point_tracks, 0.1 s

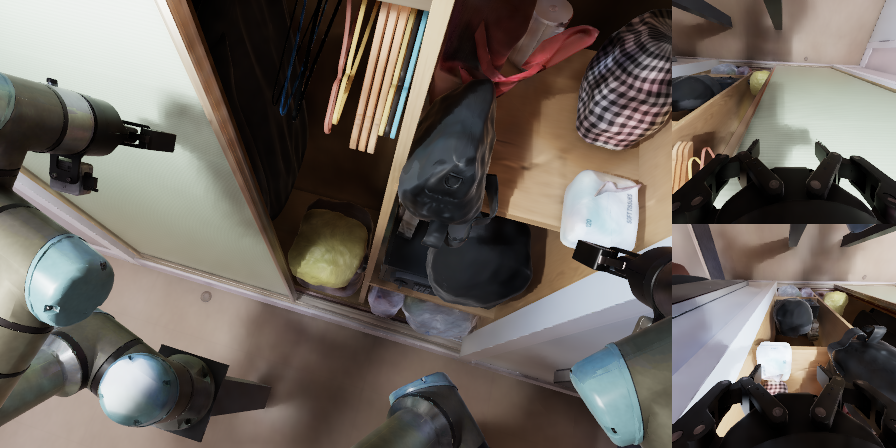R 402 46 616, 16 -14 98, -96 -25 13, 87. L -303 -142 684, 12 -11 99, -97 -24 9, 88. Camera 2010, 0 -38 -93
0: (664.3, 277.5, 0.499)
1: (654.6, 265.4, 0.609)
2: (577.2, 246.1, 0.622)
10: (95.8, 127.4, 0.566)
11: (115.7, 128.1, 0.689)
12: (177.9, 143.0, 0.679)

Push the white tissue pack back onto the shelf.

0: (646.9, 300.6, 0.546)
1: (643.7, 277.2, 0.653)
2: (577.5, 257.8, 0.666)
